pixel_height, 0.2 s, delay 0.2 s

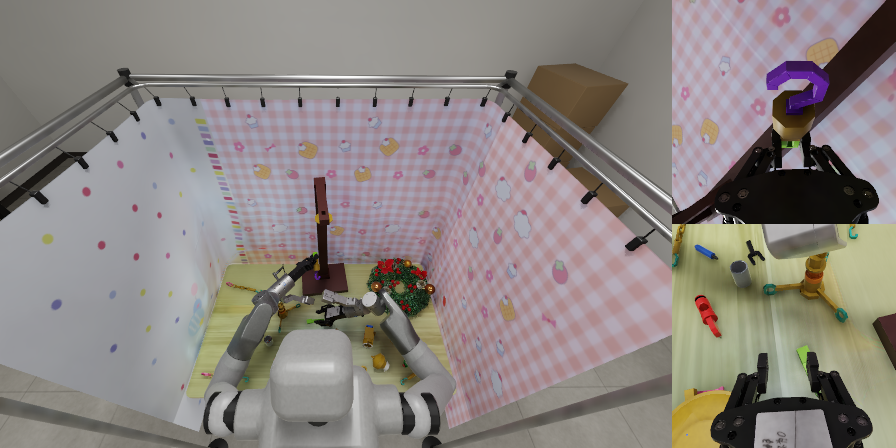R -60 1048 475, -83 56 7, 10 3 99, 35. L -80 853 629, 61 4 79, -62 64 45, 16. Camera 1173, 1 72 69, 100 -1 0

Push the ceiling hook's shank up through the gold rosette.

R319317125500500500501 L313273290496504475484
